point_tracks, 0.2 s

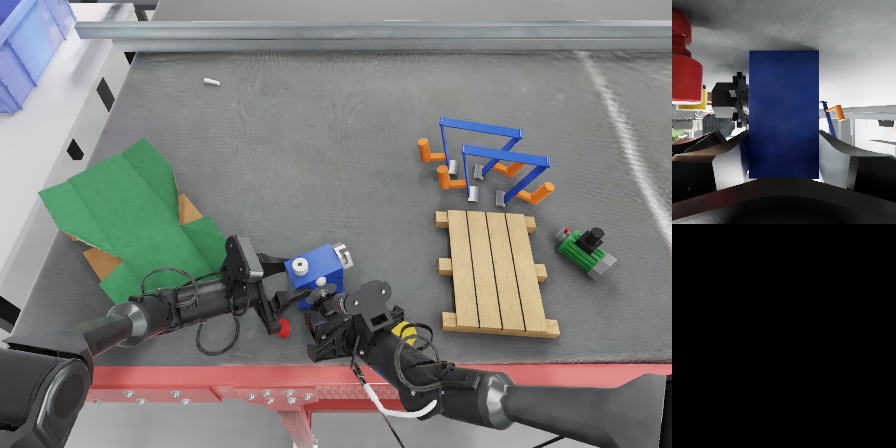R -6 141 697, -55 -26 79, -83 24 -50, 54. L -69 95 753, 86 -15 49, -43 -74 52, 54. Camera 746, -1 -57 -82
0: (379.6, 348.4, 0.602)
1: (351.0, 304.5, 0.715)
2: (312.5, 320.3, 0.678)
10: (228.5, 295.0, 0.693)
11: (288.3, 261.9, 0.772)
12: (304.7, 296.4, 0.733)

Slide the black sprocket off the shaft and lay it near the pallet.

0: (372.1, 368.2, 0.624)
1: (355.2, 312.6, 0.734)
2: (315.5, 330.5, 0.710)
10: (228.5, 295.0, 0.693)
11: (292.6, 271.1, 0.761)
12: (300.0, 286.6, 0.744)
